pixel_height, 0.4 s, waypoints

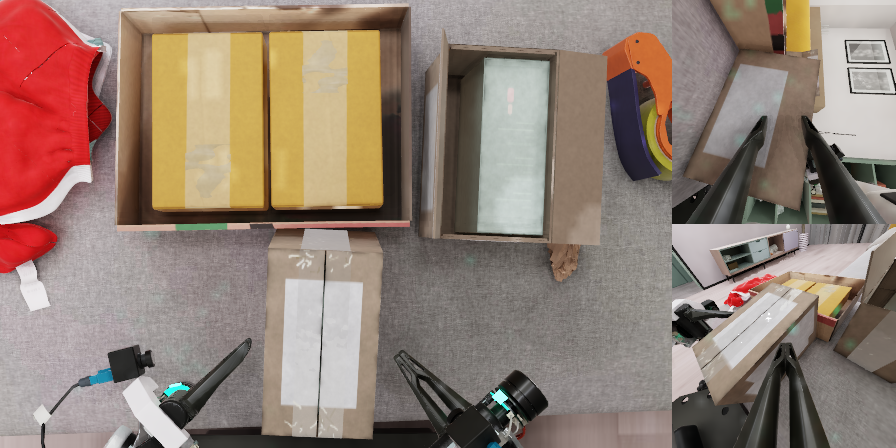R 82 716 -120, -62 34 70, 77 9 63, 0. L -79 761 -114, 72 6 69, 3 -100 6, 36. Camera 846, 2 100 2, 100 -2 0

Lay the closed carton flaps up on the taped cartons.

R398359090532494472500 L246351083498499497502
